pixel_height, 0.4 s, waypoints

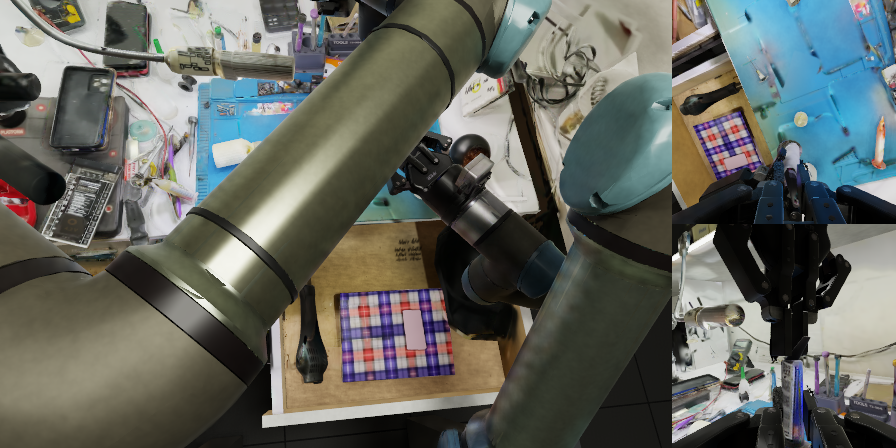R 112 608 358, -68 5 73, 73 10 67, 18. L 101 558 375, 8 97 -24, 31 20 93, 13. Camera 776, 6 94 32, 100 -6 0

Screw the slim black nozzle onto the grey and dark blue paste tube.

R385134165499500500482 L381106213505560485487
